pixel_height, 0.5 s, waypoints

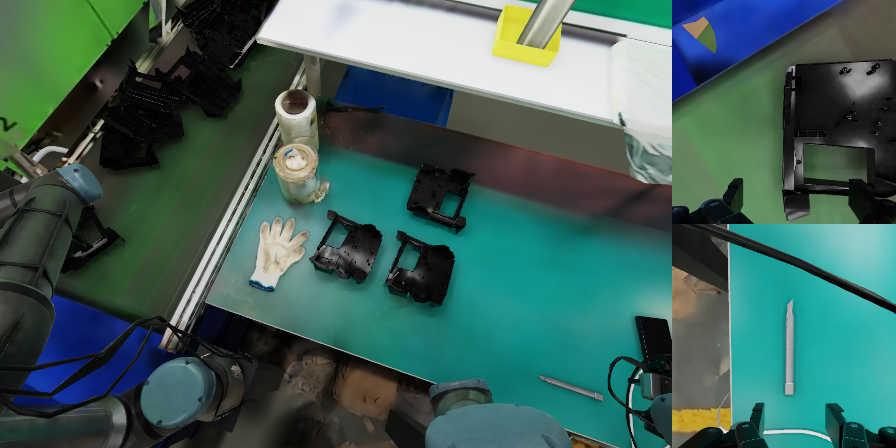R 612 758 -59, 7 100 -3, 31 1 95, 54. L -649 787 305, 1 100 0, -65 1 76, 88. Camera 915, 0 92 39, 100 0 0

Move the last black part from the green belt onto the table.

R637398157500500500499 L095243073500502500471
